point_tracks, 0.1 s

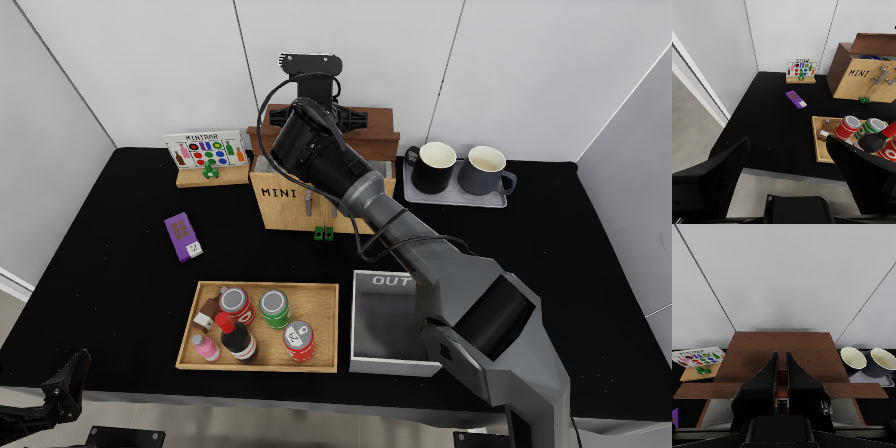R -21 -191 571, 5 -46 89, 100 4 -4, 8. L -365 174 415, -6 -39 92, 100 -8 3, 99. Camera 638, 0 -57 -82
0: (316.0, 124.2, 0.465)
1: (315.3, 109.6, 0.572)
2: (332.0, 109.9, 0.571)
10: (-66.4, 471.5, 0.305)
11: (84.5, 362.7, 0.417)
12: (-15.4, 371.5, 0.414)

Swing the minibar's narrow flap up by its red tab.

0: (316.7, 125.6, 0.470)
1: (315.8, 111.3, 0.577)
2: (331.7, 111.6, 0.576)
10: (-66.4, 471.4, 0.305)
11: (84.5, 362.6, 0.417)
12: (-15.4, 371.4, 0.414)
